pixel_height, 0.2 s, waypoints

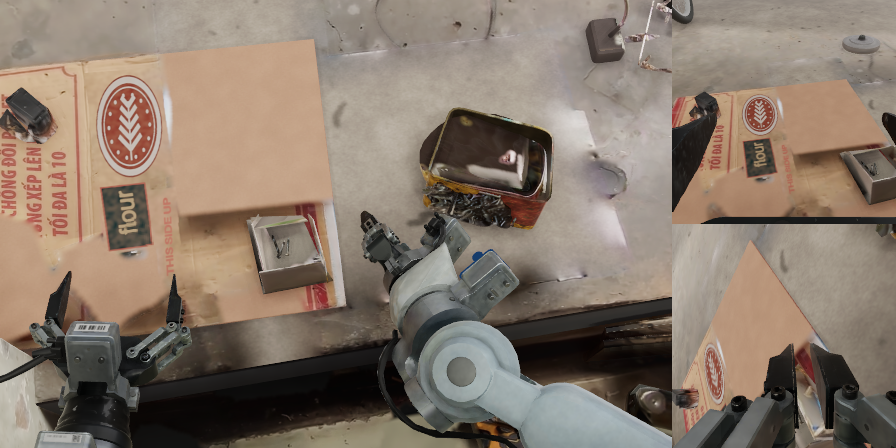R 40 977 409, -29 58 76, 61 73 -32, 12. L -212 815 283, 0 28 96, 100 4 -1, 101. Camera 1078, 0 92 38, 100 0 0

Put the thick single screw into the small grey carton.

R392222094514514507501
